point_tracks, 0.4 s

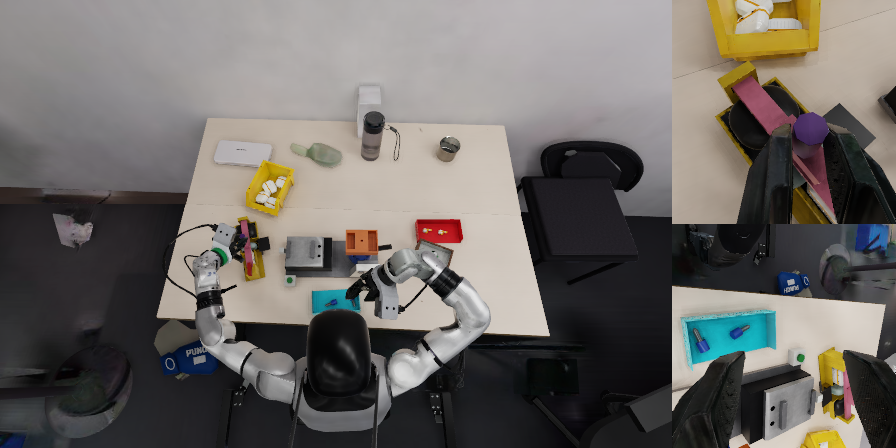R 53 182 820, -55 59 59, -81 -21 -55, 56. L -287 42 1032, 38 -43 82, 90 39 -20, 17. Camera 1058, -2 -41 -91
0: (389.0, 273.8, 0.749)
1: (369.1, 299.6, 0.841)
2: (345.2, 296.8, 0.799)
10: (217.2, 257.8, 0.934)
11: (248.1, 240.1, 1.028)
12: (238.2, 235.4, 1.036)

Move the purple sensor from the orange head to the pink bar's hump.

0: (387.0, 274.2, 0.745)
1: (370.0, 294.6, 0.848)
2: (344.7, 293.0, 0.810)
10: (217.1, 258.1, 0.934)
11: (249.9, 241.2, 1.027)
12: (236.3, 234.6, 1.037)
